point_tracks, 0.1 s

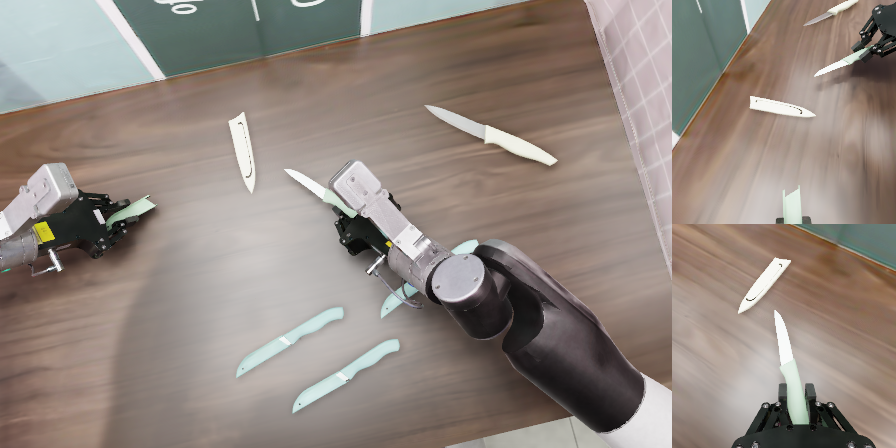R 17 -21 914, -50 -39 77, 70 -70 9, 18. L -283 -13 915, 61 -23 76, 49 86 -14, 17. Camera 951, 0 -16 -99
0: (399.8, 245.9, 0.822)
1: (338.6, 218.2, 0.913)
2: (358.5, 198.2, 0.916)
10: (38.0, 236.4, 0.824)
11: (129.3, 226.3, 0.912)
12: (116.6, 202.3, 0.917)

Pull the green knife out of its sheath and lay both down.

0: (401.0, 262.9, 0.820)
1: (355.0, 218.9, 0.915)
2: (367.9, 211.3, 0.917)
10: (26.8, 227.0, 0.831)
11: (114.7, 210.4, 0.920)
12: (107.6, 197.9, 0.923)
